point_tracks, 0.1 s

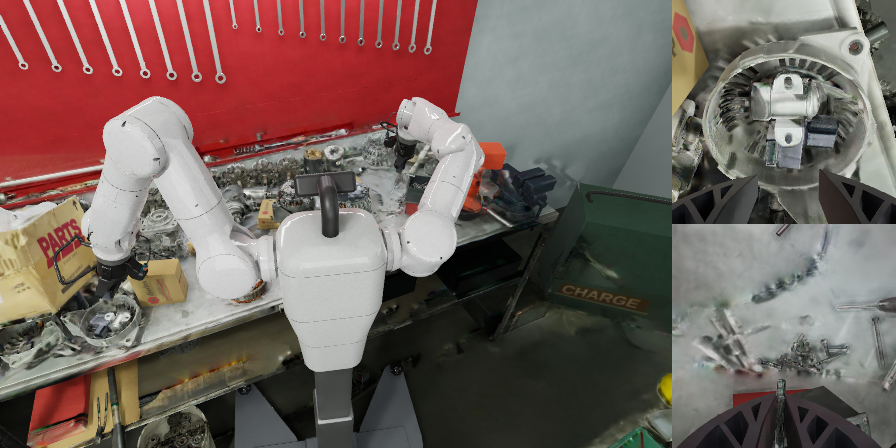R 245 -198 1424, -5 59 81, 43 -72 55, 3. L -588 181 1006, -37 68 63, -3 67 -74, 39. Camera 958, 0 -76 -65
0: (408.1, 146.5, 1.327)
1: (400.6, 172.8, 1.418)
2: (402.8, 168.8, 1.430)
10: (112.6, 264.8, 0.930)
11: (107.2, 302.0, 0.984)
12: (117.7, 283.9, 1.028)

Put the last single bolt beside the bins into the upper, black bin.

0: (418.0, 148.5, 1.326)
1: (409.8, 174.4, 1.417)
2: (411.5, 171.0, 1.428)
10: (112.5, 264.7, 0.930)
11: (107.0, 302.1, 0.984)
12: (117.7, 283.6, 1.028)
